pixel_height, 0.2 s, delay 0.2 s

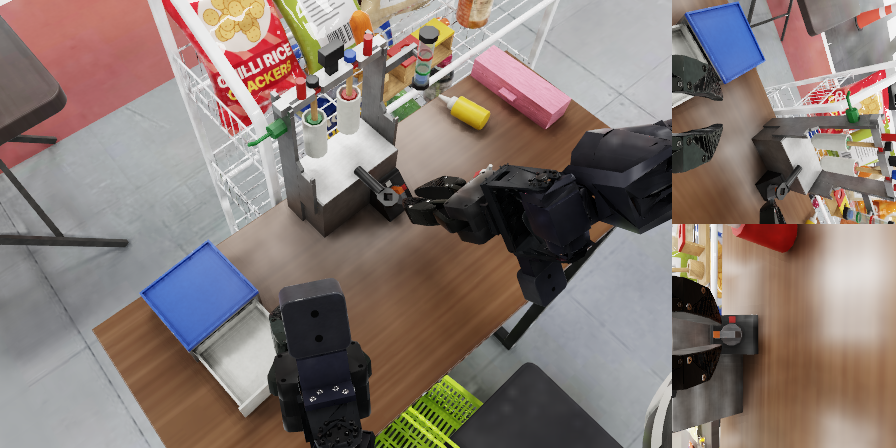R 106 692 431, -47 70 53, -75 0 -67, 22. L -42 599 233, -18 61 78, 98 4 19, 26. Camera 774, -1 87 49, 100 1 0

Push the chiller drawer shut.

R402196058499500498501 L312403078507458500501
